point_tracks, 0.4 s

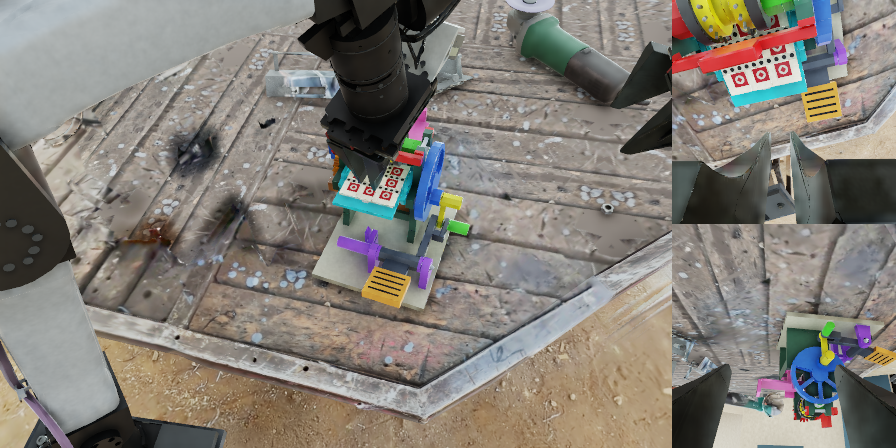R 345 -117 551, -18 57 80, -21 77 -60, 78. L 38 -56 504, 23 35 91, 81 46 -38, 14. Camera 558, -8 -62 -78
0: (717.8, 30.8, 0.455)
1: (625.9, 97.5, 0.580)
2: (639.8, 152.0, 0.522)
10: (348.5, 107.5, 0.395)
11: (385.0, 178.7, 0.498)
12: (358.3, 165.4, 0.511)

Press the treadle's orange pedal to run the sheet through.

0: (717.5, 31.1, 0.455)
1: (625.7, 97.9, 0.580)
2: (639.5, 151.9, 0.522)
10: (374.4, 175.5, 0.421)
11: (393.7, 241.4, 0.520)
12: (384.3, 228.0, 0.530)
